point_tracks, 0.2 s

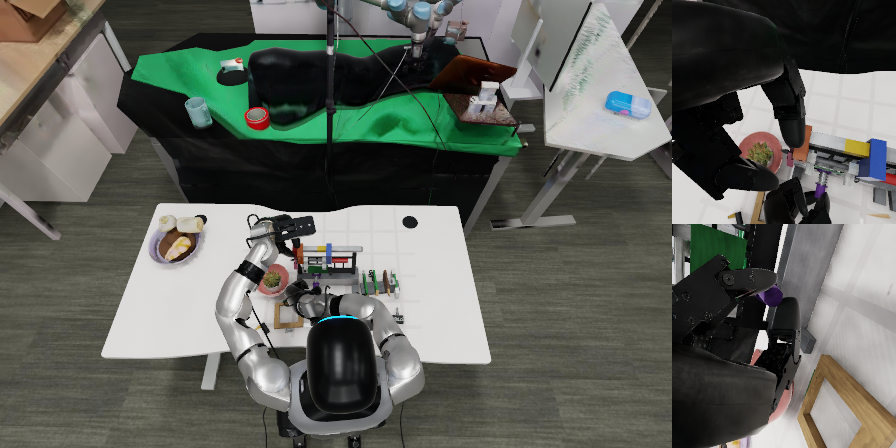R -62 212 1153, 54 -35 76, -68 35 64, 16, tips -8 76 126, 1 101 124, -44 50 62. L -116 72 1000, 37 78 50, -28 61 -74, 29, tips -15 -68 126, -14 -107 125, -52 -47 58. Camera 1138, -1 -57 -82
0: (293.0, 310.1, 1.061)
1: (320.2, 288.7, 1.141)
2: (313.0, 291.4, 1.164)
3: (-0.008, 0.076, 0.126)
4: (0.001, 0.101, 0.124)
5: (-0.044, 0.050, 0.062)
10: (274.7, 215.5, 0.939)
11: (291.1, 255.7, 0.981)
12: (297.6, 244.0, 1.018)
13: (-0.015, -0.068, 0.126)
14: (-0.014, -0.107, 0.125)
15: (-0.052, -0.047, 0.058)

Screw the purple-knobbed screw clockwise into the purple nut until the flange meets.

0: (293.8, 309.1, 1.058)
1: (318.6, 288.8, 1.147)
2: (314.3, 290.3, 1.159)
10: (274.7, 215.5, 0.939)
11: (290.8, 256.3, 0.980)
12: (297.9, 243.4, 1.020)
13: (-0.015, -0.069, 0.126)
14: (-0.014, -0.106, 0.125)
